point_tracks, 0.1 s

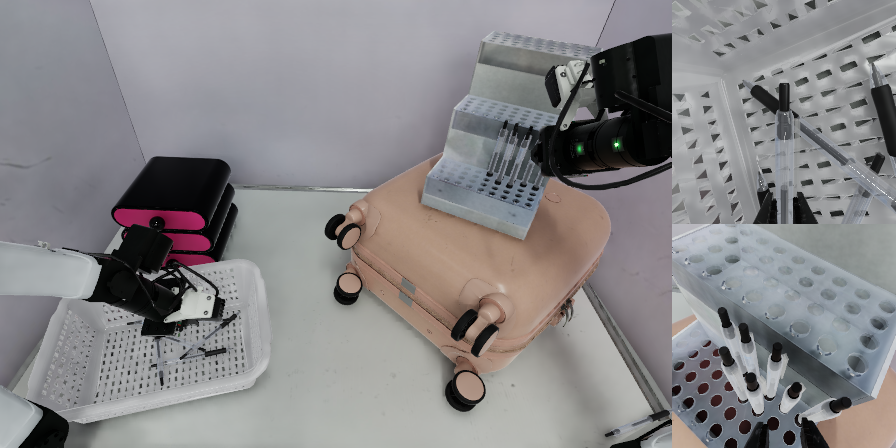R 314 -105 597, -5 -9 99, 99 -10 5, 17. L -275 183 764, 31 46 83, -4 88 -48, 8. Camera 685, 2 -76 -65
0: (601.8, 145.5, 0.478)
1: (532.4, 155.3, 0.596)
2: (556.3, 153.0, 0.598)
10: (149.8, 300.0, 0.664)
11: (191.9, 326.2, 0.757)
12: (195.0, 311.8, 0.771)

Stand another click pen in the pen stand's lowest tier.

0: (613.7, 140.5, 0.441)
1: (529.0, 148.5, 0.555)
2: (553.9, 148.2, 0.562)
10: (130.4, 281.0, 0.620)
11: (178.5, 308.6, 0.715)
12: (181.0, 297.8, 0.725)
